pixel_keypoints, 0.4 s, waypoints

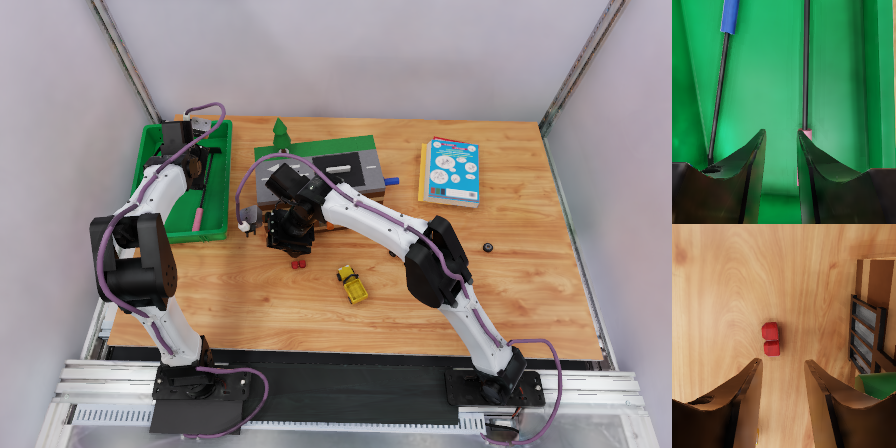R -100 54 985, -46 48 75, -9 -86 50, 33. L -354 -110 1043, -20 -18 96, 96 16 23, 20. Camera 960, 0 -51 -86

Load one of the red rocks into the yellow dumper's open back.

R480500500461553503461527500 L350440503367437504347432503
